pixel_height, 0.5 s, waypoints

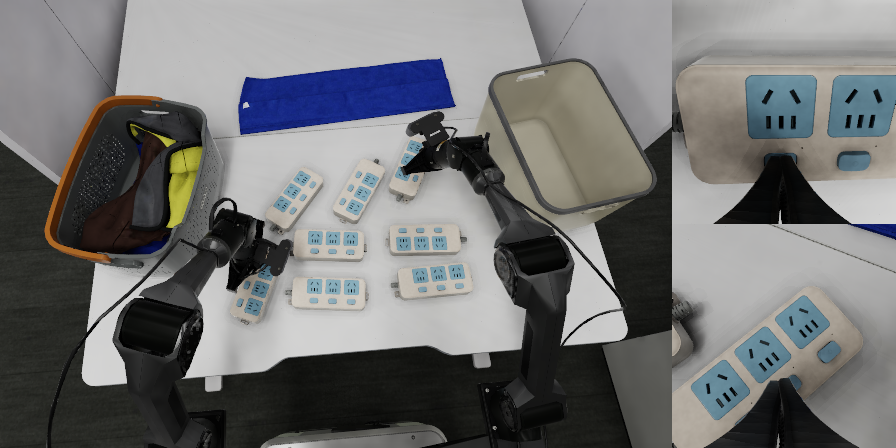R 191 922 538, -20 87 45, 89 -2 45, 0. L -208 962 285, -7 100 -3, -31 -5 -95, 0. Camera 1004, -2 93 37, 100 2 0

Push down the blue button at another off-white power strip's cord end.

R425155072499501501500 L251268038498499500500
